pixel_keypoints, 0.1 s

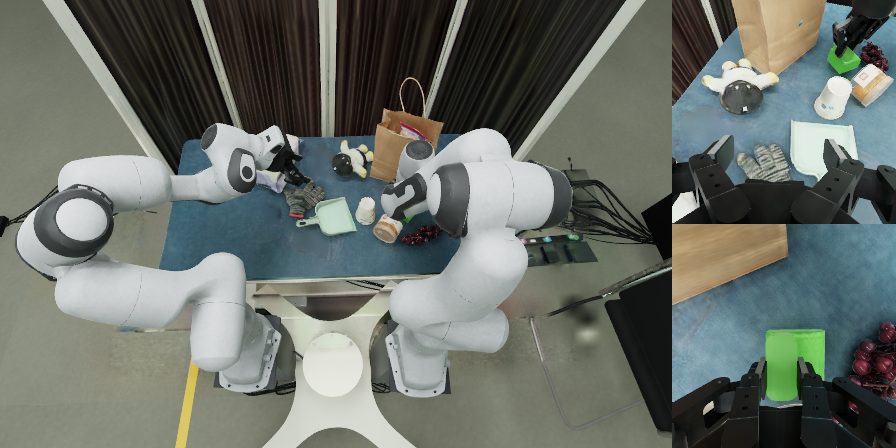R 234 -74 1252, 6 36 93, 74 61 -28, 24. L -101 -171 1143, 64 13 76, 35 83 -43, 80. Camera 1159, 1 -46 -89

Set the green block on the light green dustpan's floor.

R577433447571457449575462453 L439403500473435502463402498
